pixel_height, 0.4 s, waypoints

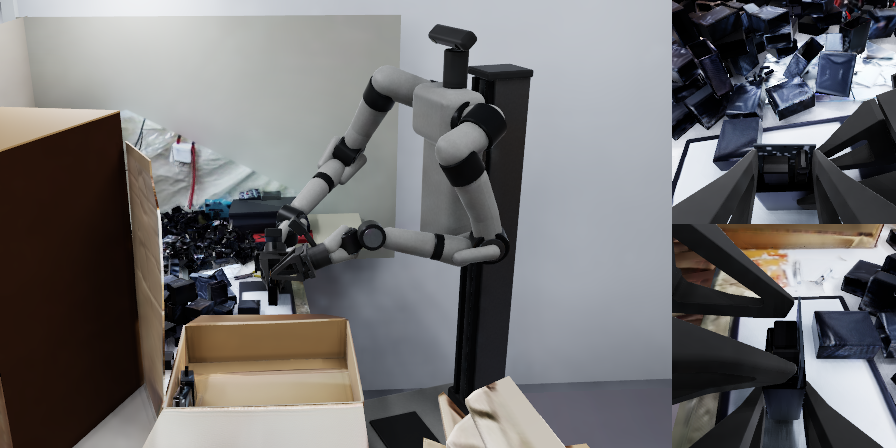R -151 793 1729, 3 38 -93, -100 0 -3, 23. L -142 750 1714, -93 37 -6, -1 12 99, 34. Camera 831, 0 34 94, 100 0 0

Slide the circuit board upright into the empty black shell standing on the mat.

R274287038500500500490 L277276075510500500490
